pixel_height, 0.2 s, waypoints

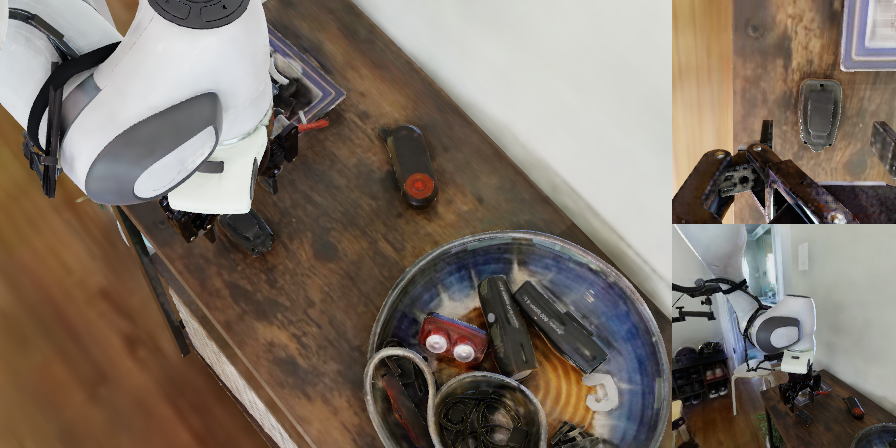R -95 885 422, -1 100 1, 74 0 67, 72. Camera 950, 0 91 42, 100 0 0

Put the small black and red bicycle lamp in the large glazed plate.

R243218042499499500499
